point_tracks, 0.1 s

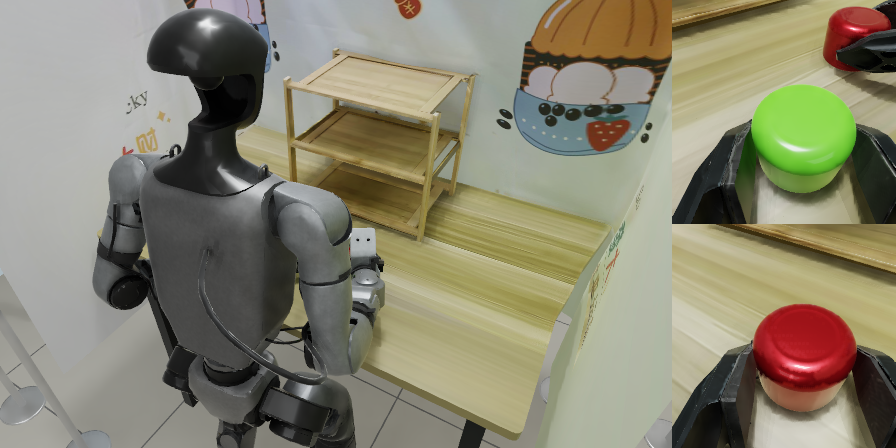R 47 68 1016, -4 -30 95, 100 -3 4, 52. L -71 68 1018, 82 0 57, 48 54 -69, 52. Camera 709, 0 -78 -62
0: (364.2, 280.3, 0.901)
1: (341.3, 257.4, 1.015)
2: (375.7, 256.3, 1.017)
10: (248.9, 259.0, 0.950)
11: (309.8, 267.2, 0.993)
12: (294.8, 246.6, 1.043)

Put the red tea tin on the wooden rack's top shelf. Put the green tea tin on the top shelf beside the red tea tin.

0: (363.1, 279.2, 0.902)
1: (342.8, 255.9, 1.015)
2: (372.2, 255.1, 1.018)
10: (249.3, 258.9, 0.950)
11: (309.0, 265.4, 0.997)
12: (296.2, 248.0, 1.039)
